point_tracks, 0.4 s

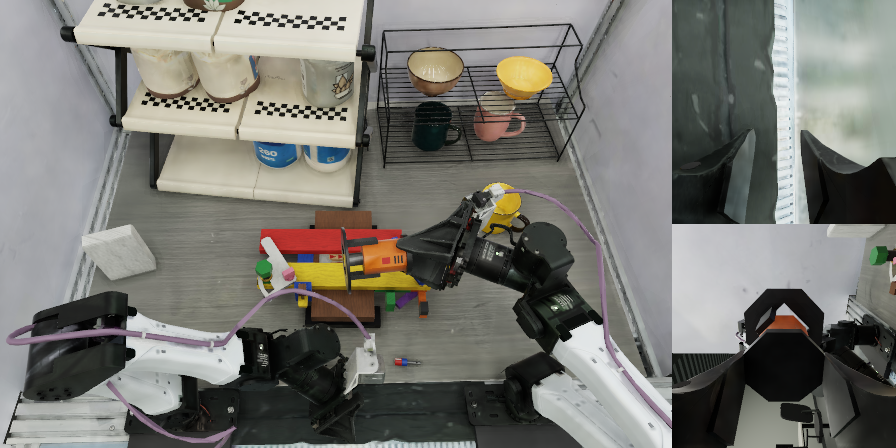R 105 42 748, -92 -33 23, 2 54 84, 58. L 28 344 849, 74 59 32, 0 48 -87, 37. Camera 953, -1 -53 -85
0: (483.1, 280.3, 0.720)
1: (407.8, 238.9, 0.715)
2: (402.6, 264.1, 0.780)
10: (298.7, 390.4, 0.811)
11: (352.6, 438.1, 0.825)
12: (351.8, 410.4, 0.874)

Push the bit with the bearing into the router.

0: (483.1, 280.4, 0.720)
1: (406.3, 245.8, 0.732)
2: (403.9, 258.0, 0.763)
10: (301.1, 387.3, 0.822)
11: (356.4, 431.4, 0.838)
12: (356.5, 403.0, 0.884)
